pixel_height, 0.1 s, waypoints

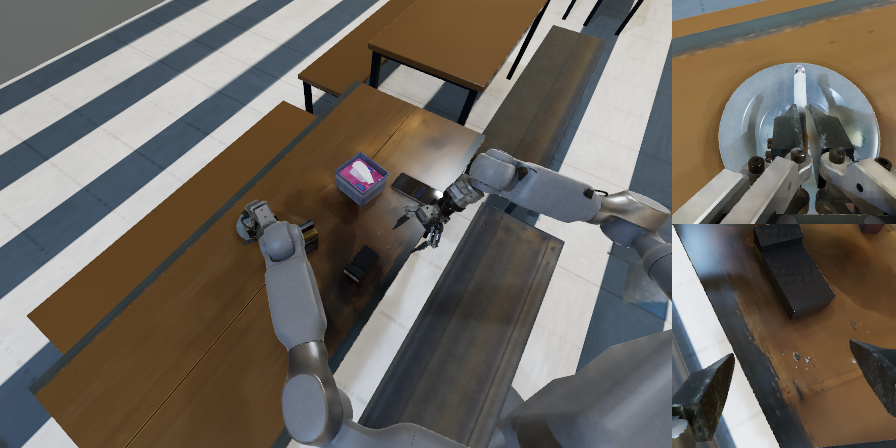R 193 827 454, -60 78 -21, -53 -19 83, 81. L -252 863 548, -44 64 63, 82 0 58, 7. Camera 1225, 0 85 52, 100 0 0

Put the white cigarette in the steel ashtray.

R378245384502474486499 L255220359500499500499
